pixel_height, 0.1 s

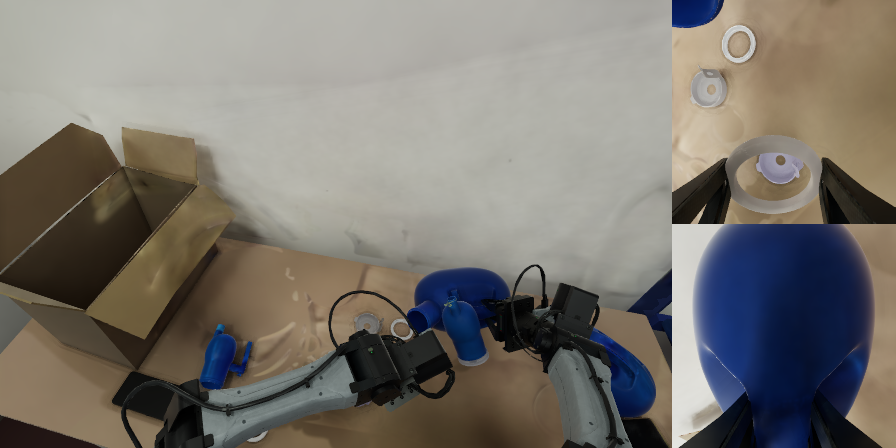R 326 684 394, -30 61 74, 8 79 -61, 30. L 106 700 270, 21 89 42, 49 27 -83, 56. Camera 864, 0 73 69, 100 0 0

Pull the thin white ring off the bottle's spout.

R489309180500500500470 L395386086473506502459
